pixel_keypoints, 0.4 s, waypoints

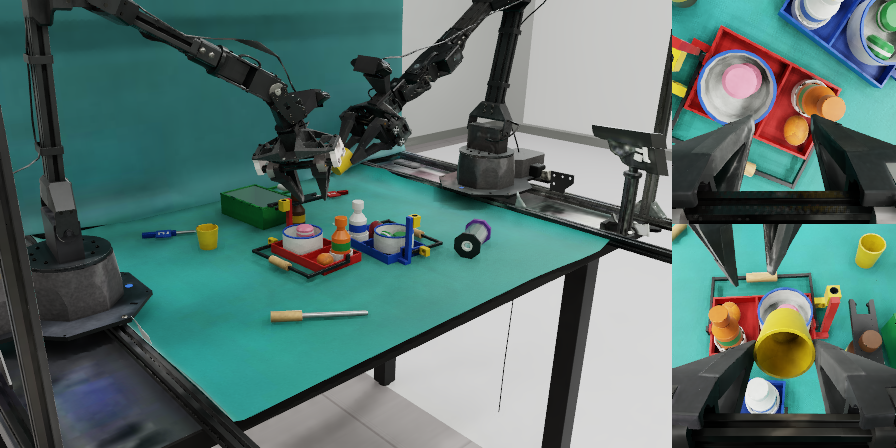R 24 -133 1195, -64 71 -29, -64 -29 72, 39. L -43 -56 1118, 28 75 59, 93 -7 -36, 38. Camera 463, 0 -94 -35

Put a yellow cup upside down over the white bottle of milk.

R550342500512370476495362470 L446384508503434504477440522
